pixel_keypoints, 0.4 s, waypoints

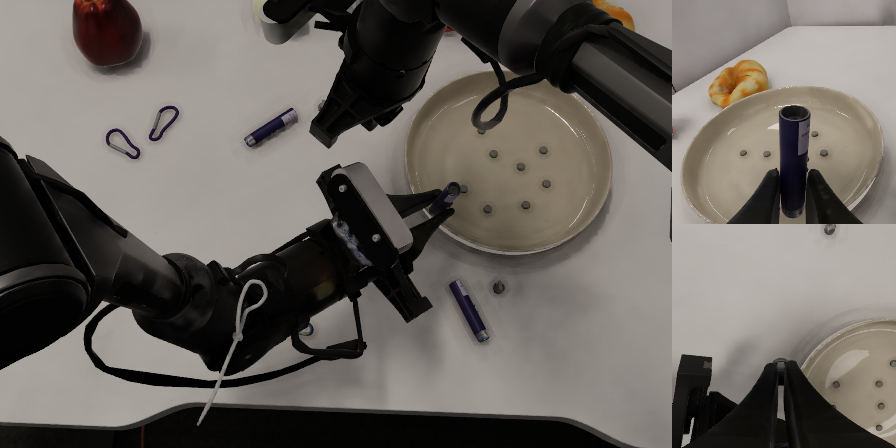R 26 -95 645, -13 29 95, 65 -70 30, 3. L 86 -13 683, 78 -40 48, 53 83 -17, 11. Camera 715, -2 -41 -91

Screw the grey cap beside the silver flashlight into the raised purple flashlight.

R600251482560374485567347484 L493565507604495511591468508
